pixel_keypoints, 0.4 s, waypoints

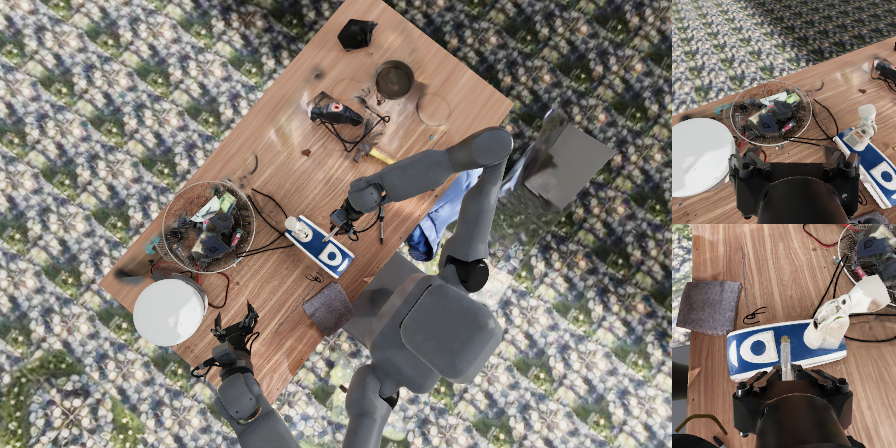R -11 33 1341, -31 39 86, -67 -73 9, 12. L -295 241 1100, -25 -51 82, 92 -40 4, 86. Camera 1487, 0 -10 -99

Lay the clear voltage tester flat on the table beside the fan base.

R502510473492531477489524476 L400671500417612500381636500
